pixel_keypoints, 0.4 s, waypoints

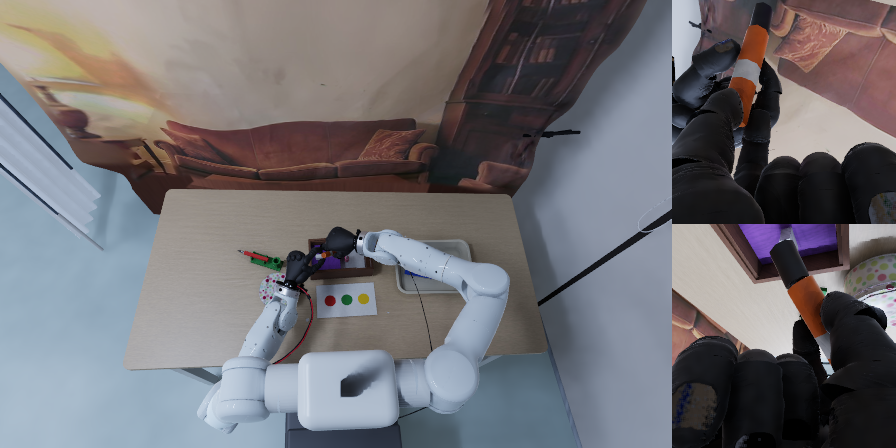R -17 105 1340, -44 70 57, 69 67 -29, 16, tips 12 -134 186, 8 -161 188, -5 -135 119, 4 -134 105, 26 -135 103. L -44 106 1296, 95 -23 20, -24 -97 2, 12, tips 22 138 188, 22 162 182, -2 143 106, 14 142 90, 39 133 86. Camera 1410, 0 -50 -87

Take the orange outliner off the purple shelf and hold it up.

R508509496488537497499552493t494506504i498494504m500500500 L454560502487542502489551502i500501500
